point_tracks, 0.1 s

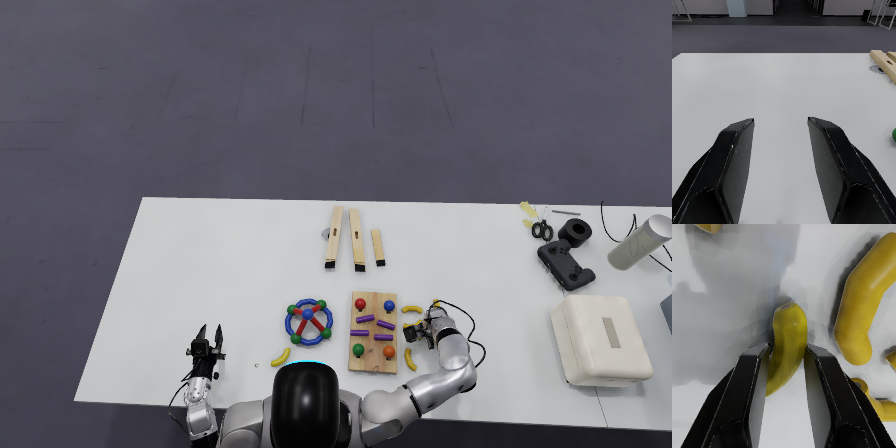R 260 323 1178, 3 47 88, -24 -85 47, 19. L -327 275 1068, -1 -74 67, 100 -1 0, 33. Camera 1184, 0 -54 -84
0: (433.0, 324.8, 1.072)
1: (428.1, 342.0, 1.169)
2: (423.4, 328.9, 1.187)
10: (202.0, 373.4, 0.987)
11: (221.9, 328.3, 1.068)
12: (201.8, 328.5, 1.068)

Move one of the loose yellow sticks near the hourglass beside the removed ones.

0: (433.7, 324.8, 1.072)
1: (427.9, 338.9, 1.173)
2: (425.6, 332.1, 1.183)
10: (202.0, 373.5, 0.987)
11: (221.9, 328.4, 1.068)
12: (201.6, 328.6, 1.068)
